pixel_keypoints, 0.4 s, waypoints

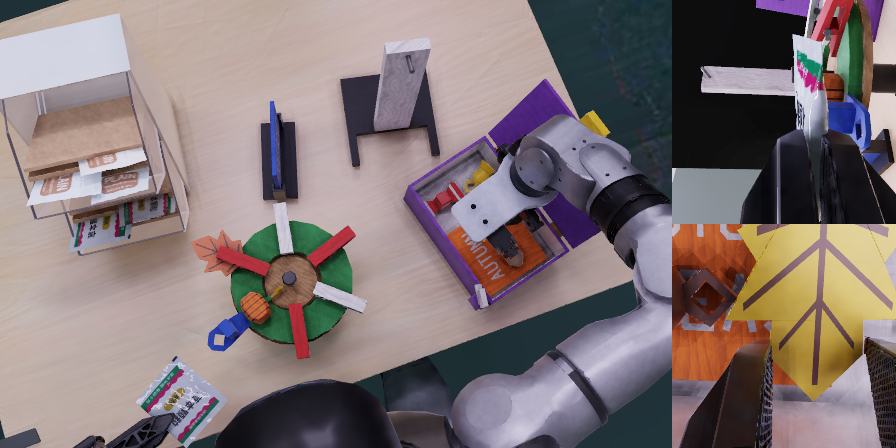R 191 -17 926, -15 30 94, -59 -79 16, 27. L -170 204 797, 81 -56 17, -1 28 96, 2. Camera 968, 0 -20 -98

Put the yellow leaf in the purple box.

R699430515667498514652469511 L231885500335800497332799503
